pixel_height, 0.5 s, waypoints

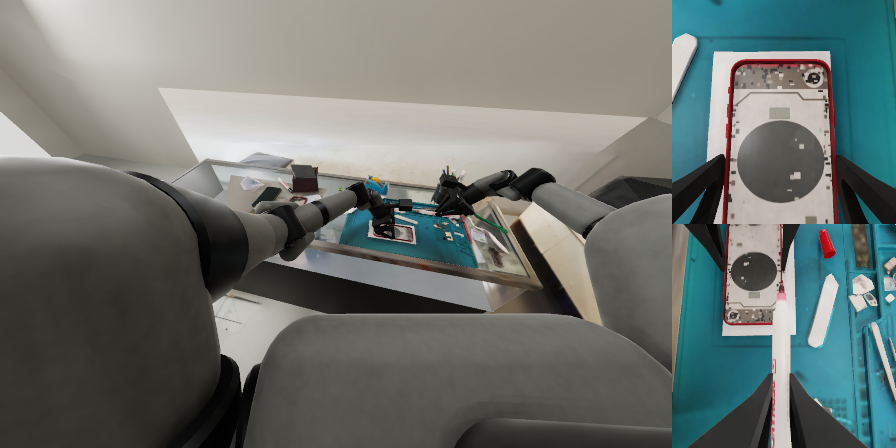R 357 439 485, -57 81 13, 22 0 98, 10. L 211 521 480, 58 81 -12, -21 1 -98, 72. Base. Camera 544, 0 71 70, 100 0 0

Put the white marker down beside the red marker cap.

R436212105500500501490 L390221066500500500510 B500500500
